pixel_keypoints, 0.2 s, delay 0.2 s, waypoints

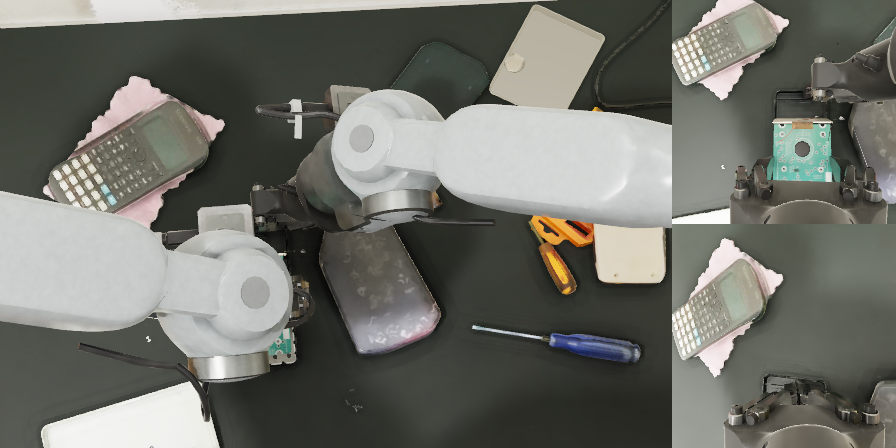R -86 3 1131, -45 21 87, 89 0 46, 0. L -82 73 1041, -3 4 100, 99 -10 3, 65. Camera 1092, 0 -29 -96

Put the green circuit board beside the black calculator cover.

R473462488417500490434500490 L409616500455604500377617500
